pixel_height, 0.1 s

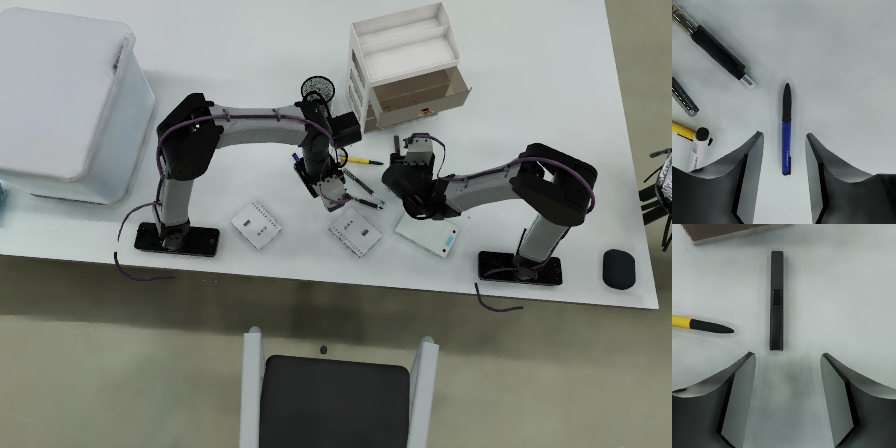R 197 996 523, -2 46 89, 100 -2 3, 54. L -35 976 480, 8 98 -18, -87 -1 -48, 35. Camera 1036, 2 94 35, 100 -2 0

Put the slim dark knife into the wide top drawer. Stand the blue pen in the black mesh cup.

R406169040500500500499 L316180058500499499501
